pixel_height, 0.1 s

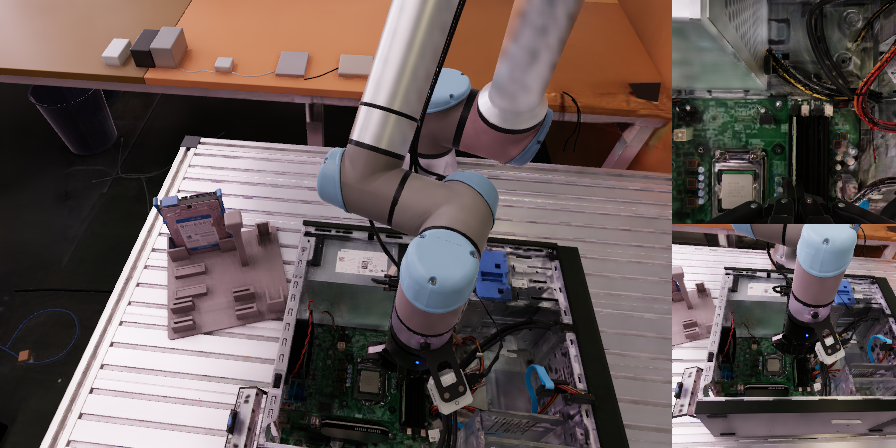R 106 701 253, 0 100 0, 99 0 -12, 3. Camera 756, 0 79 62, 100 0 0

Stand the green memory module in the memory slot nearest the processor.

R404376051500500500497
